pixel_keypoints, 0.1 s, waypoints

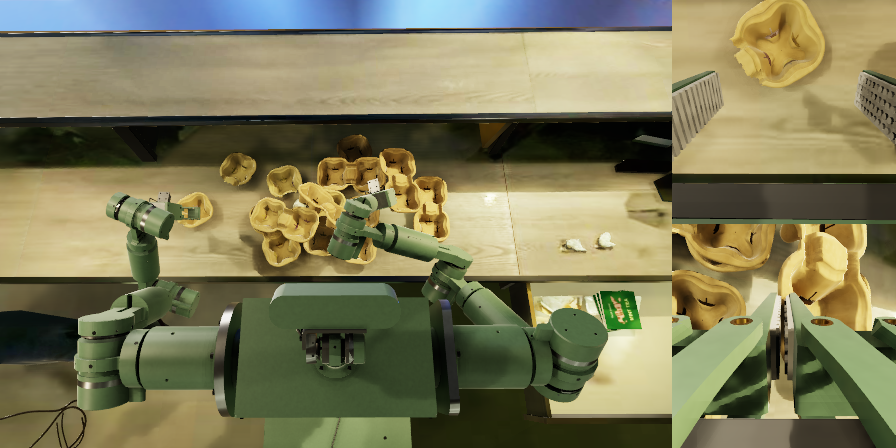R 141 -77 1196, 28 -13 95, 92 -23 -31, 2. L -434 -25 1194, 1 3 100, 100 0 -1, 85. Camera 1270, -1 -35 -94

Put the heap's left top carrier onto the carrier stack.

R562497545573486533578485533
